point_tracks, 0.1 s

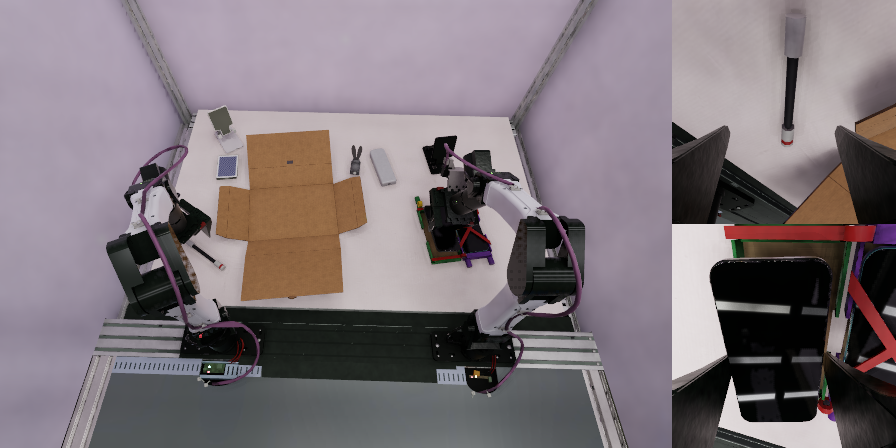R 296 4 1005, -25 21 94, 97 -2 26, 72. L -378 57 959, -15 42 90, 55 -72 42, 87. Camera 930, 0 -49 -87
0: (468.5, 215.1, 0.891)
1: (427.8, 225.7, 0.993)
2: (457.3, 224.9, 1.017)
10: (182.7, 227.2, 0.851)
11: (207.5, 231.0, 0.981)
12: (178.5, 260.9, 0.936)

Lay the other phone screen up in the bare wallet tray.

0: (466.8, 215.2, 0.902)
1: (433.5, 226.6, 1.008)
2: (449.7, 226.4, 1.021)
10: (182.7, 227.2, 0.851)
11: (207.5, 231.0, 0.981)
12: (178.5, 261.0, 0.936)
